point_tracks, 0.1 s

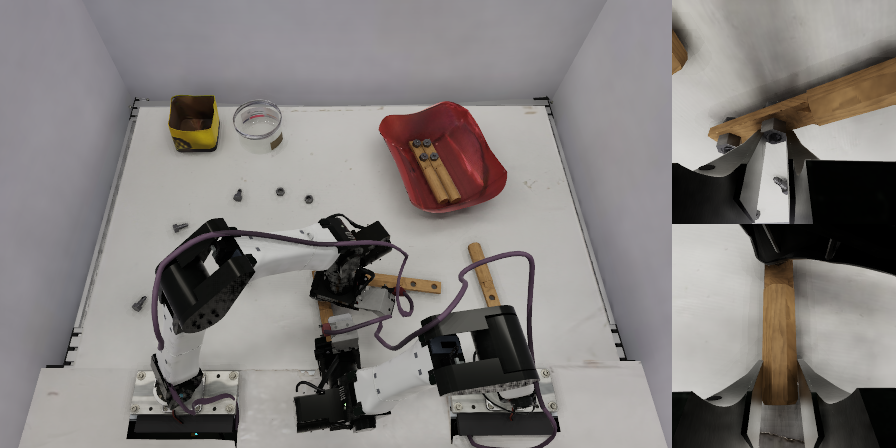R -6 245 960, -19 -56 81, 98 -18 11, 27. L -28 145 999, 1 49 87, -30 83 -47, 19. Camera 978, 0 -49 -87
0: (345.3, 395.1, 0.863)
1: (321.6, 347.3, 0.957)
2: (344.4, 342.5, 0.963)
10: (321.0, 269.5, 0.894)
11: (320.0, 301.0, 0.990)
12: (325.7, 284.5, 1.008)

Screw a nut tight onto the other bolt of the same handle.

0: (345.3, 395.1, 0.863)
1: (328.1, 345.9, 0.959)
2: (337.7, 343.9, 0.961)
10: (321.0, 269.5, 0.894)
11: (321.3, 297.0, 0.994)
12: (324.3, 288.5, 1.003)
